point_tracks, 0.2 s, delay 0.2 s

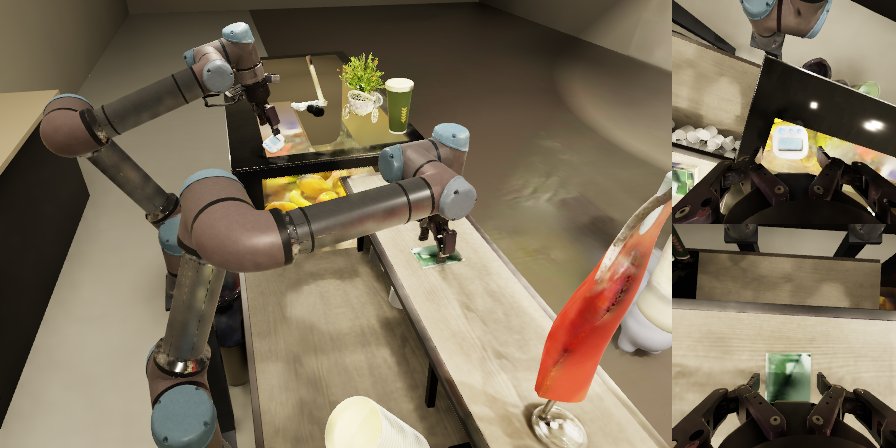R 236 67 1122, -1 82 57, -28 -55 78, 88. L -205 -296 1430, 21 71 67, -53 -49 69, 87. Camera 1019, 1 -82 -58
0: (438.3, 210.4, 1.053)
1: (441.9, 264.7, 1.080)
2: (422.2, 238.6, 1.164)
10: (258.4, 95.2, 1.349)
11: (263.6, 123.9, 1.467)
12: (278.3, 135.8, 1.393)

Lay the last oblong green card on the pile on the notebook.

0: (438.4, 210.3, 1.053)
1: (441.9, 264.6, 1.079)
2: (422.3, 238.5, 1.164)
10: (256.9, 95.5, 1.350)
11: (262.0, 124.2, 1.467)
12: (276.8, 136.1, 1.393)
